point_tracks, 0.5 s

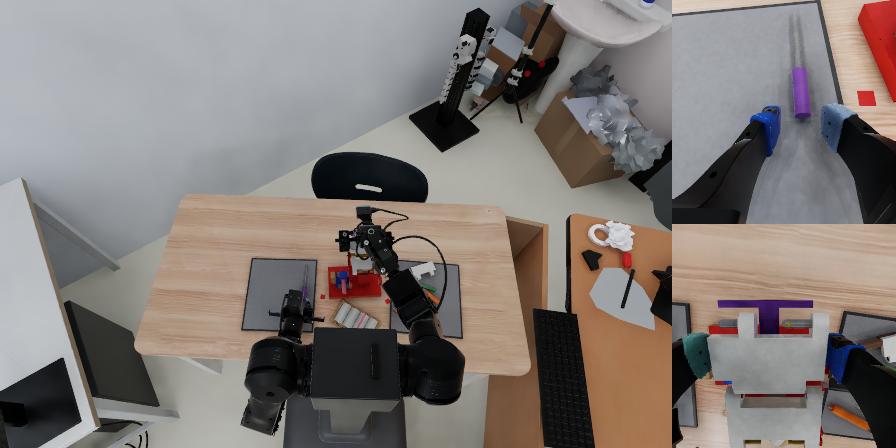R 80 53 1194, -2 14 99, 100 -4 2, 76. L -110 241 1244, 11 -48 87, 99 10 -7, 29. Camera 1246, -2 -47 -88
0: (366.5, 237.7, 1.075)
1: (346.8, 242.4, 1.193)
2: (378.6, 241.1, 1.195)
10: (292.9, 328.1, 1.140)
11: (308.5, 302.0, 1.243)
12: (293.0, 300.1, 1.246)

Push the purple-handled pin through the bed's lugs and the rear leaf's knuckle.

0: (366.6, 237.1, 1.075)
1: (354.0, 241.3, 1.193)
2: (372.4, 240.6, 1.194)
10: (292.8, 328.1, 1.140)
11: (308.5, 301.9, 1.243)
12: (292.8, 300.1, 1.246)
